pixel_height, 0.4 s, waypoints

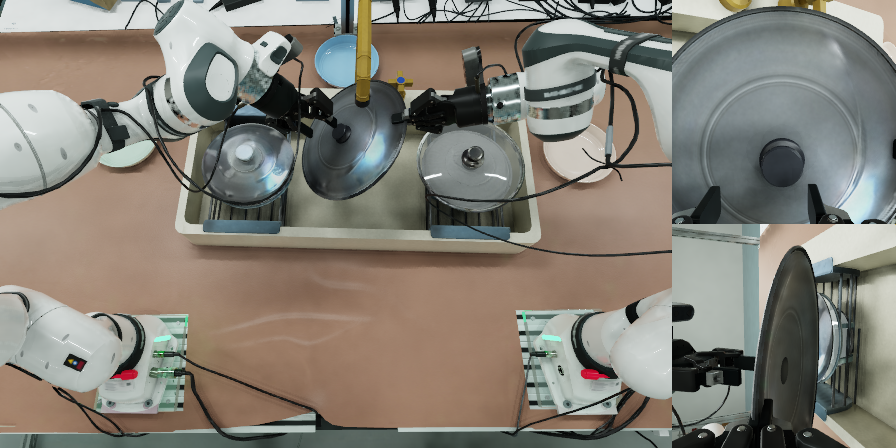R 117 708 467, -94 34 3, 34 94 -1, 4. L -42 729 461, 61 79 -2, 79 -61 -4, 65. Camera 1035, -2 95 32, 100 2 0

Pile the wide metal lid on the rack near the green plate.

R398119327500500500497 L335129288499499497500
